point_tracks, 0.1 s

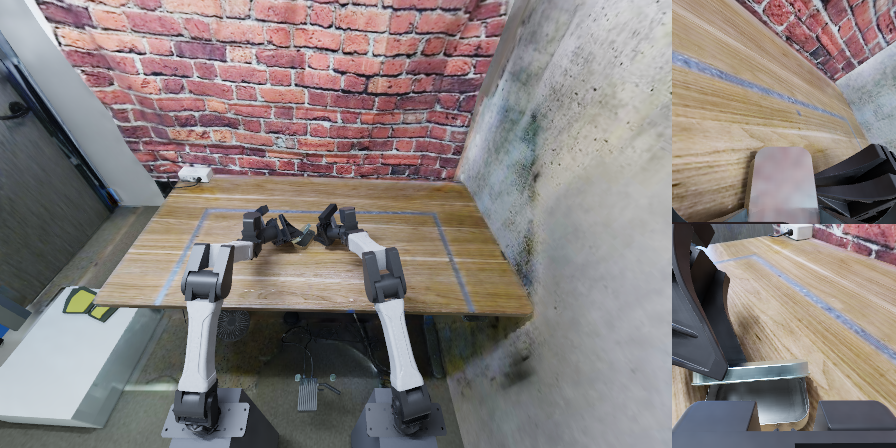R -79 60 1086, -83 -5 56, 48 -59 65, 10. L -156 49 1049, 68 -26 69, 62 -30 -73, 62. Camera 828, 4 -70 -71
0: (341.3, 241.1, 1.019)
1: (314.8, 241.0, 1.077)
2: (318.6, 236.4, 1.096)
10: (270.7, 246.2, 0.966)
11: (302.0, 233.7, 1.019)
12: (291.3, 239.2, 1.078)

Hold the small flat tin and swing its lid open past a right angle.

0: (345.4, 237.2, 0.996)
1: (318.3, 236.8, 1.055)
2: (322.2, 231.9, 1.074)
10: (270.3, 246.0, 0.969)
11: (301.3, 233.4, 1.021)
12: (291.5, 238.5, 1.078)
